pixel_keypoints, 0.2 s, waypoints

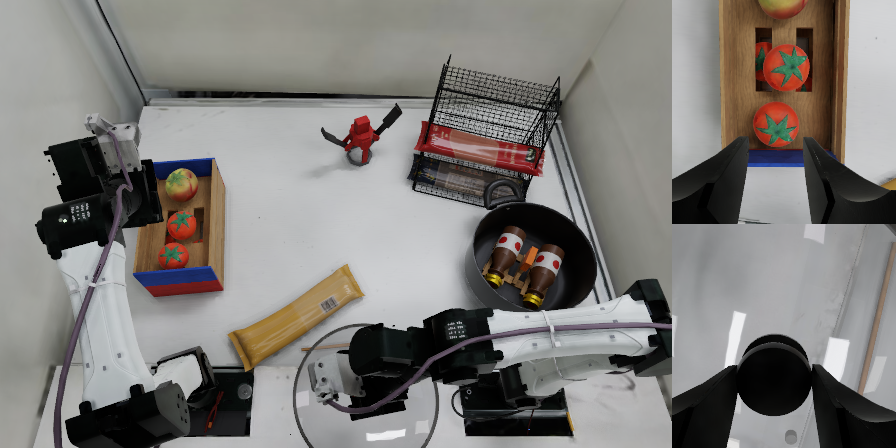R 48 274 756, -54 52 66, -24 -85 48, 47. L -330 -30 791, -8 -26 96, 99 -9 6, 36. Camera 951, 1 -49 -87

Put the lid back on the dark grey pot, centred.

R613663478558684514561665486 L285502499329472499293478499
